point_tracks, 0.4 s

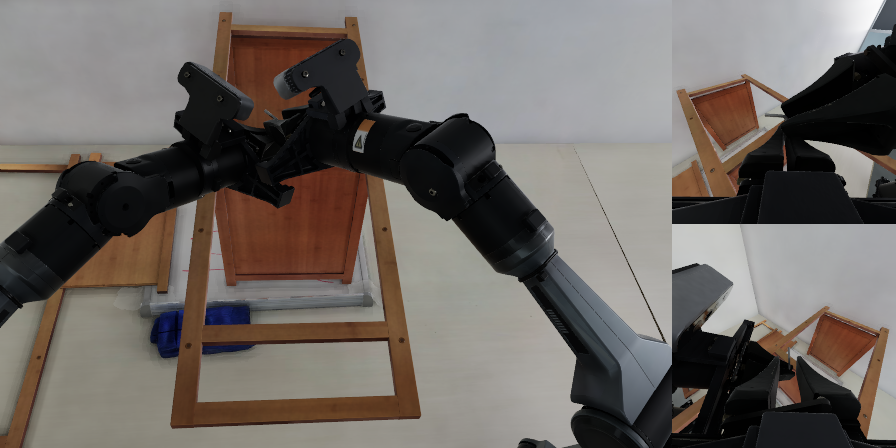R -58 -110 592, -67 -26 70, 70 -55 46, 21. L -69 -96 619, 59 -33 74, 75 57 -35, 3. Camera 860, 8 -60 -80
0: (359.3, 140.9, 0.508)
1: (269.7, 133.0, 0.583)
2: (297.0, 116.0, 0.601)
10: (194.0, 167.1, 0.530)
11: (283.0, 146.3, 0.615)
12: (268.9, 136.1, 0.623)

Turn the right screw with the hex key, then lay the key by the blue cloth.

0: (353.9, 136.3, 0.511)
1: (265.3, 127.0, 0.584)
2: (292.6, 110.4, 0.603)
10: (194.2, 167.6, 0.531)
11: (282.0, 146.3, 0.616)
12: (269.8, 137.4, 0.623)
